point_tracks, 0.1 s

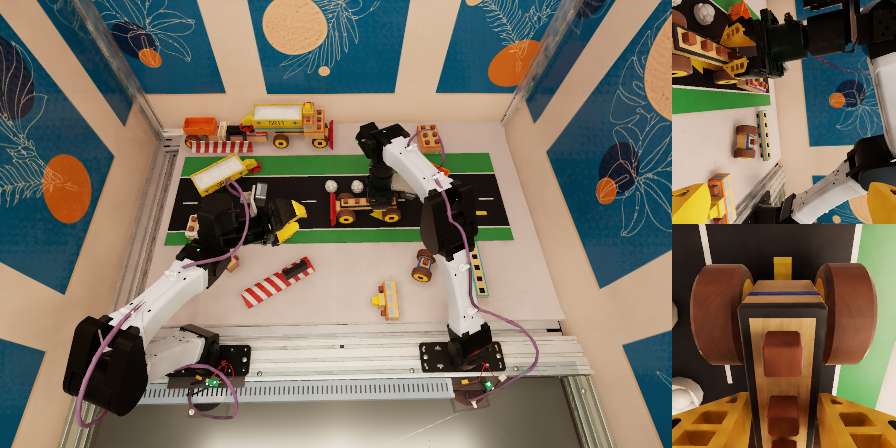R 118 -65 1038, 2 51 86, 2 86 -52, 31. L -90 -12 841, 89 -25 37, 25 -41 -88, 77. Camera 943, 0 -50 -87
0: (381.8, 173.9, 0.936)
1: (377.2, 193.5, 1.052)
2: (378.6, 208.5, 1.025)
10: (244.5, 232.2, 0.796)
11: (300.2, 209.1, 0.798)
12: (293.3, 227.1, 0.883)

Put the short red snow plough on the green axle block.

0: (381.9, 174.1, 0.936)
1: (377.0, 197.9, 1.044)
2: (377.5, 203.8, 1.034)
10: (244.5, 232.2, 0.796)
11: (300.2, 209.0, 0.798)
12: (293.3, 227.2, 0.884)
